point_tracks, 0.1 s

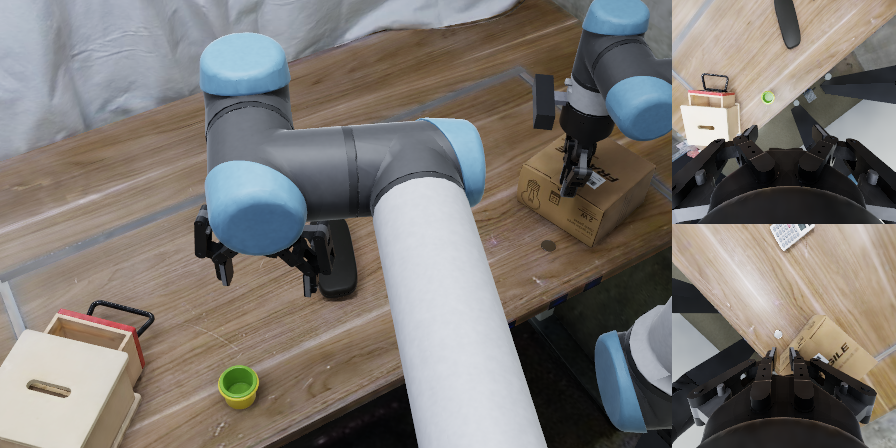R 351 -66 1259, -1 68 73, 14 -73 67, 21. L -75 64 921, 1 69 72, 98 12 -14, 85. Camera 1013, 0 -68 -73
0: (587.4, 118.9, 1.171)
1: (569.9, 189.9, 1.245)
2: (568.7, 171.0, 1.273)
10: (259.4, 204.6, 0.835)
11: (314.8, 288.4, 0.914)
12: (222.3, 275.8, 0.929)

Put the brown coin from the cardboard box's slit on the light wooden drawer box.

0: (582.6, 127.6, 1.172)
1: (568.7, 199.4, 1.245)
2: (561.3, 177.6, 1.276)
10: (259.4, 204.7, 0.835)
11: (314.8, 288.4, 0.914)
12: (222.3, 275.9, 0.929)
